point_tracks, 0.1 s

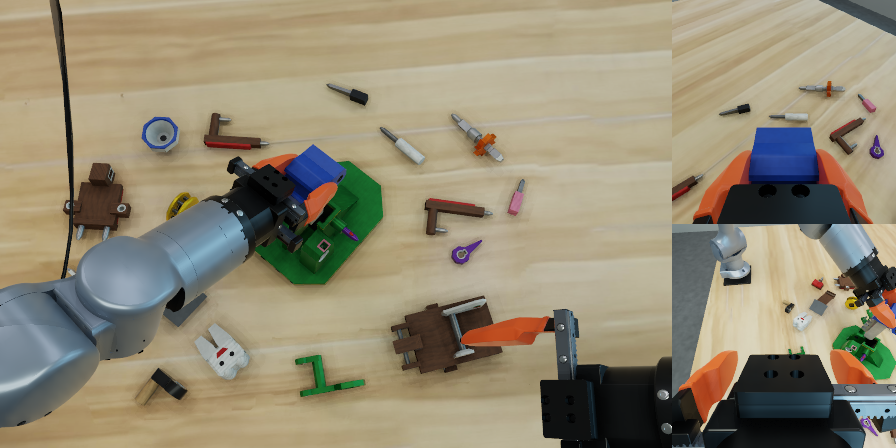R 102 133 427, -74 18 64, 5 -95 32, 91. L -27 -50 613, 55 -43 72, 76 61 -21, 44. Camera 756, 0 -30 -95
0: (661.5, 413.6, 0.349)
1: (480.7, 492.8, 0.409)
2: (476.3, 331.6, 0.444)
10: (231.8, 226.3, 0.527)
11: (333.4, 194.2, 0.606)
12: (286.7, 157.6, 0.620)

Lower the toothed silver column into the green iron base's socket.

10: (236.5, 227.0, 0.529)
11: (332.4, 189.4, 0.609)
12: (295.8, 160.5, 0.619)
